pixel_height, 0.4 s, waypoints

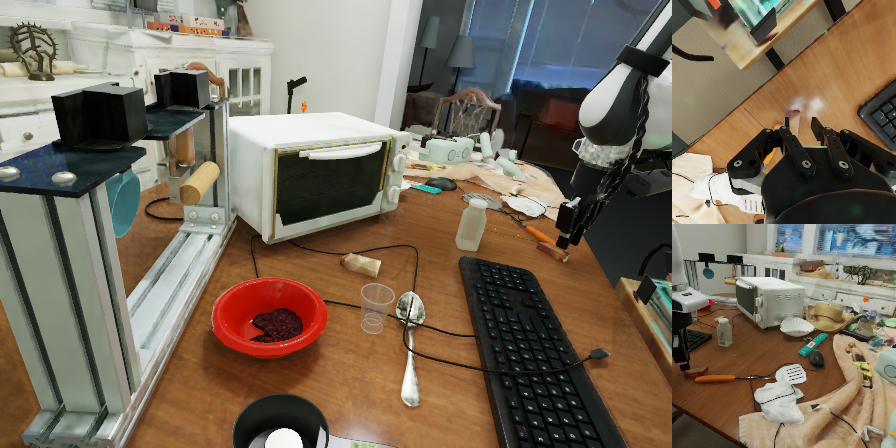R 514 327 672, -1 100 -1, -85 -2 -53, 42. Camera 374, 5 45 89, 99 -10 0

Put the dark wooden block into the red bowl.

R564254015502500500499
